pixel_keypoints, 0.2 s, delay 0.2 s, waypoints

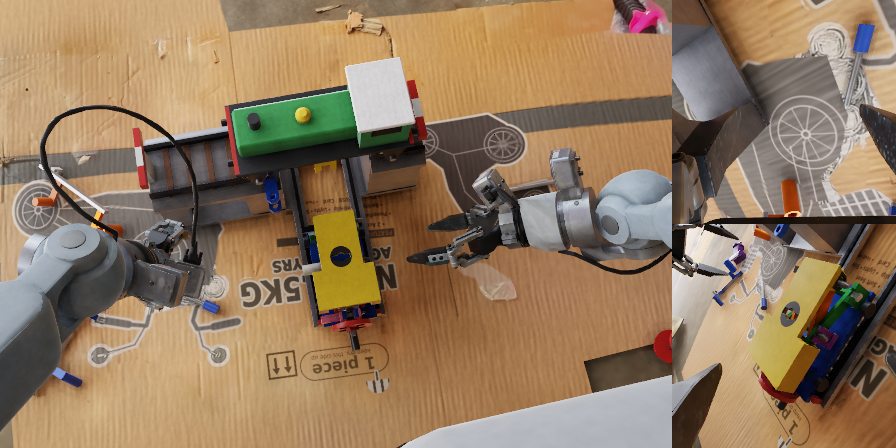R 115 27 1095, -87 16 46, 37 -41 84, 100. L -224 56 1124, 17 1 99, -26 97 3, 76. Camera 1206, 0 -27 -96

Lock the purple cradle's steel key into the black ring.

R667508505573556502597502506 L305570499323610500344516500
